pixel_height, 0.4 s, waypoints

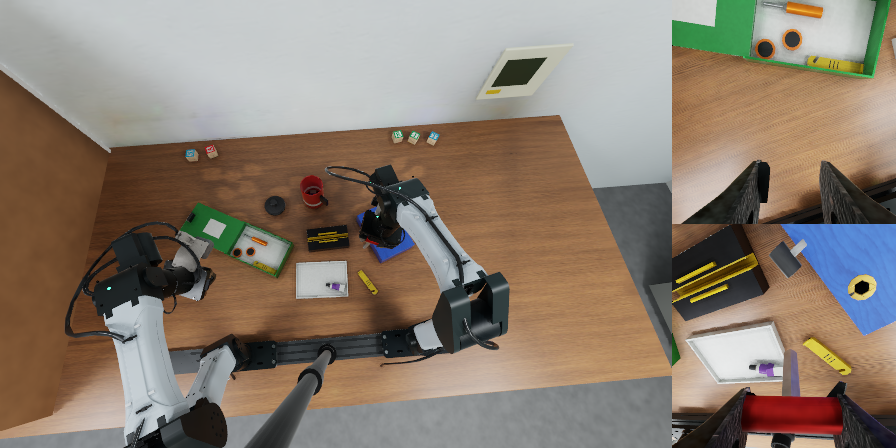R 91 744 224, -24 96 -11, 94 20 -28, 47. L -326 696 119, 11 95 27, 96 -4 -27, 35. Camera 896, -1 94 34, 100 1 0

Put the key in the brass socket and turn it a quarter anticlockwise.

R382236153512484481489 L180276213492487506501
